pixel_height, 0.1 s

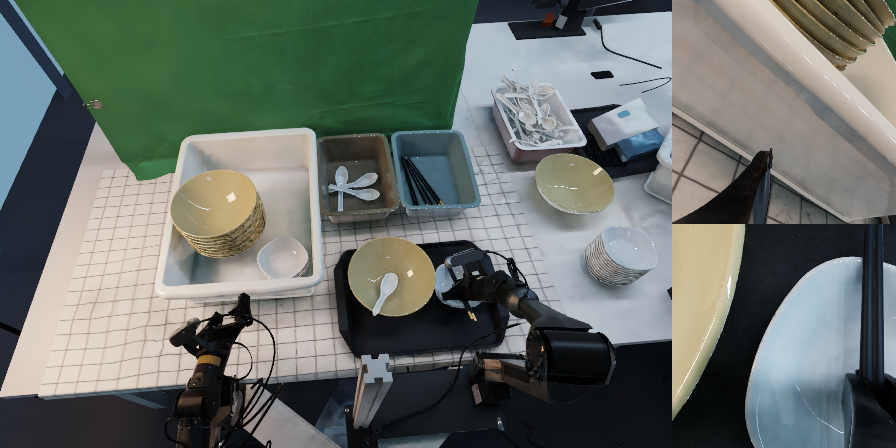R 303 953 407, -13 90 41, 96 1 29, 11. L -257 852 316, 5 31 95, 73 -66 17, 100. Camera 990, -1 84 54, 100 2 0

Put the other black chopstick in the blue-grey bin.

R459287041500500500489
